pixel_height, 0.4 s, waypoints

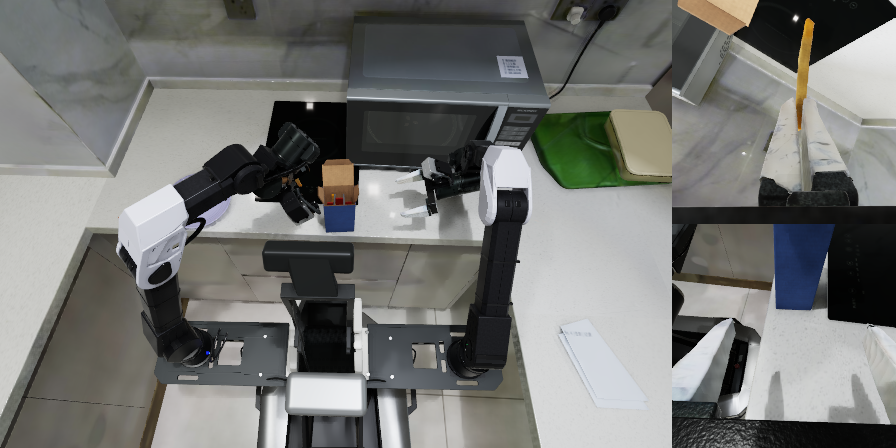R 156 761 511, -94 35 -2, -3 0 100, 97. L -117 611 480, 3 73 68, -88 34 -32, 6. Camera 888, -2 87 49, 100 2 0

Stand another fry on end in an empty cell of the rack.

R402196128500500500501 L312177275511520524495
